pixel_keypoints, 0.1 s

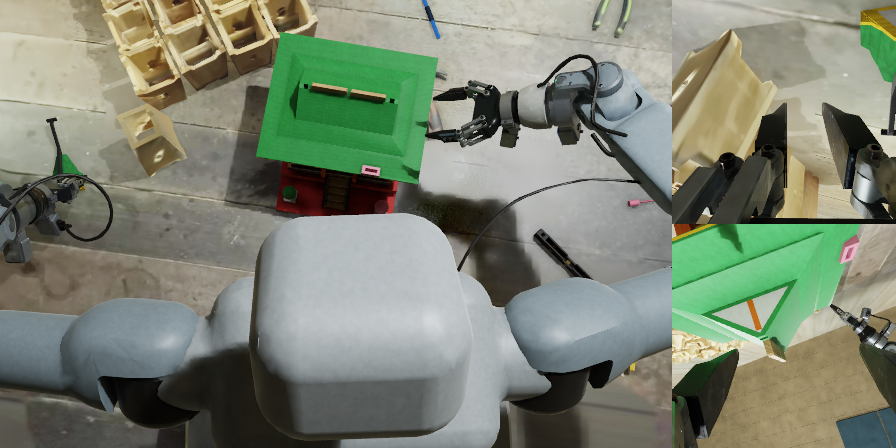R 171 -189 1270, -87 2 49, -23 87 -44, 80. L -520 -93 1452, 22 -34 92, -97 -1 23, 23. Camera 1544, 0 -17 -99

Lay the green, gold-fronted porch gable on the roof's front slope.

R693352517630325515621391507 L204434515220416515237412519
